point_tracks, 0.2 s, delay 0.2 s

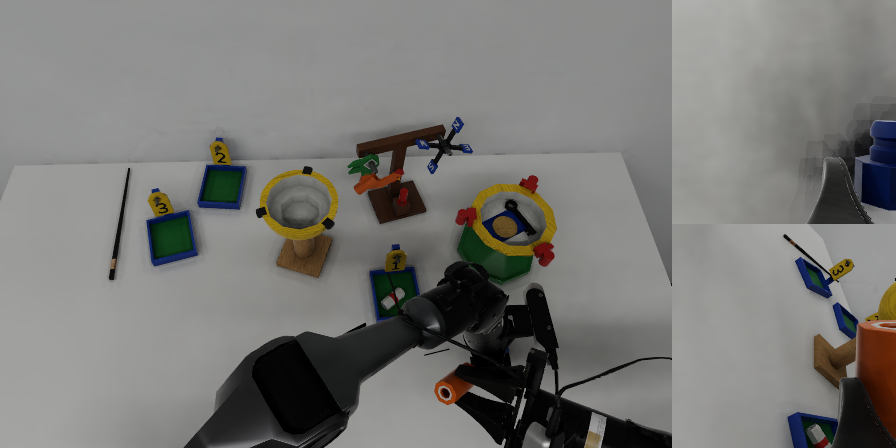R 152 193 605, -85 -25 45, 12 -95 -29, 27. L 238 192 773, 35 48 81, 1 86 -51, 42. Camera 782, 0 -52 -86
0: (569.9, 429.0, 0.550)
1: (459.3, 402.1, 0.612)
2: (466.9, 368.6, 0.598)
10: (482.5, 324.3, 0.677)
11: (494.8, 369.7, 0.758)
12: (488.2, 330.0, 0.789)

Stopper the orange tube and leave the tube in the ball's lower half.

0: (575.0, 431.3, 0.543)
1: (464.7, 392.2, 0.598)
2: (468.3, 378.4, 0.591)
10: (482.5, 321.3, 0.669)
11: (495.0, 367.8, 0.749)
12: (488.1, 326.7, 0.782)
